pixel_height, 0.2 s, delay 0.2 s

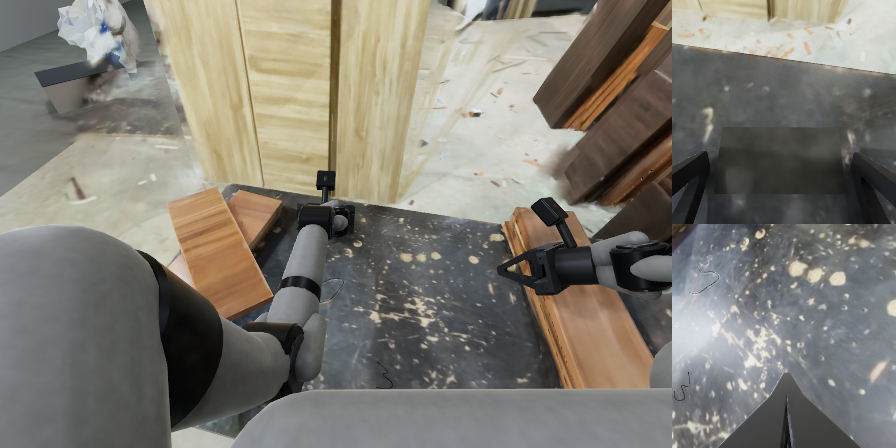R 292 474 348, -61 67 42, 77 38 51, 0. L -24 595 605, 5 67 74, 100 0 -7, 89. Base. Camera 608, 0 72 70, 100 1 0

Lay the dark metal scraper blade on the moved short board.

R504270134500500500500 L328216013501500500459 B500500500
